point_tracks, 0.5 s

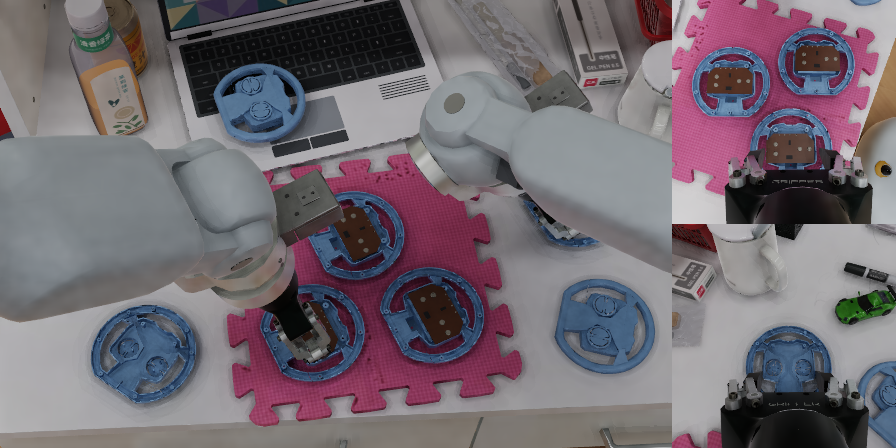R 248 -19 1147, 44 22 87, 45 78 -43, 63. L -26 102 1049, 24 38 90, 44 78 -44, 68. Camera 1007, 0 -49 -87
0: (531.2, 178.0, 1.043)
1: (541.8, 177.8, 1.165)
2: (583.0, 236.3, 1.130)
10: (275.0, 287.1, 0.942)
11: (328.9, 362.1, 1.030)
12: (291.2, 290.3, 1.069)

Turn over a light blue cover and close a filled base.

0: (538.8, 160.6, 1.003)
1: (547.5, 164.4, 1.124)
2: (585.5, 217.2, 1.095)
10: (264.3, 271.5, 0.920)
11: (331.1, 346.9, 1.004)
12: (289.0, 279.4, 1.045)
